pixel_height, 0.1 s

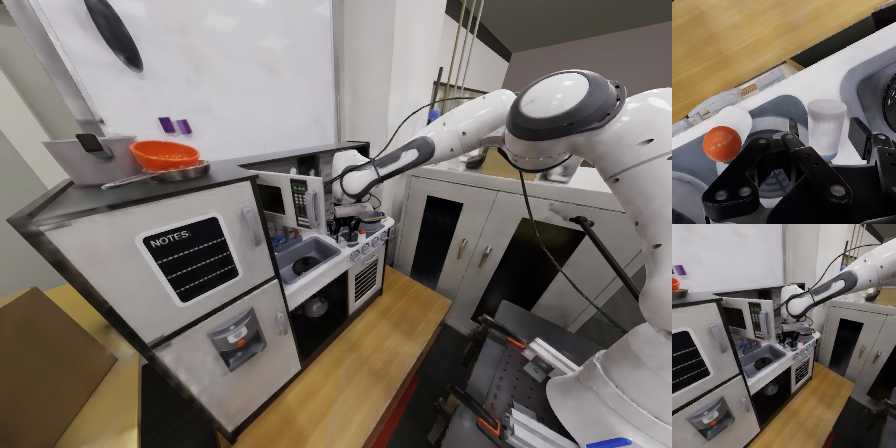R 12 432 652, -4 100 -5, -96 -5 -29, 52. Camera 464, -2 48 88, 100 4 0

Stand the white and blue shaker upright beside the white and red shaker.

R341238032485499503499
